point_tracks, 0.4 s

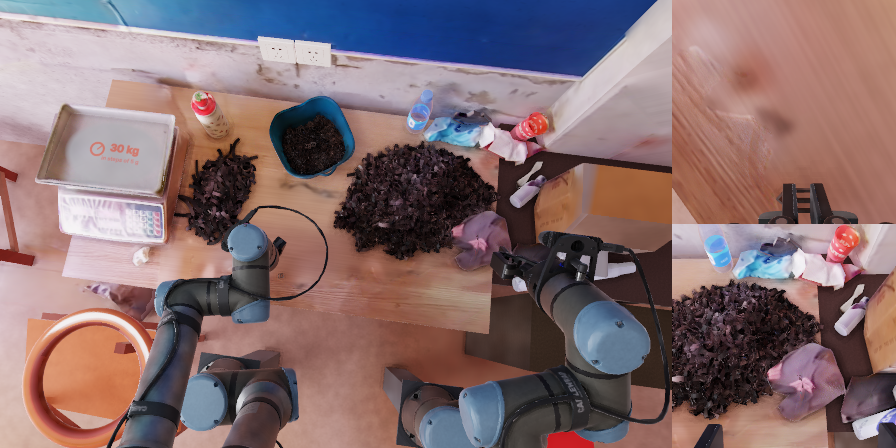R 351 56 836, 7 -29 95, 99 13 -3, 87. L -172 104 1188, 0 21 98, 61 -78 16, 11. Camera 1254, 0 -21 -98
0: (550.2, 281.2, 0.721)
1: (496.2, 250.7, 0.837)
2: (554.5, 258.3, 0.834)
10: (263.4, 257.4, 1.071)
11: (274.5, 258.8, 1.191)
12: (267.0, 268.2, 1.186)

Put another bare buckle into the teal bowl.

10: (262.9, 255.8, 1.060)
11: (272.8, 259.0, 1.179)
12: (268.0, 265.1, 1.176)
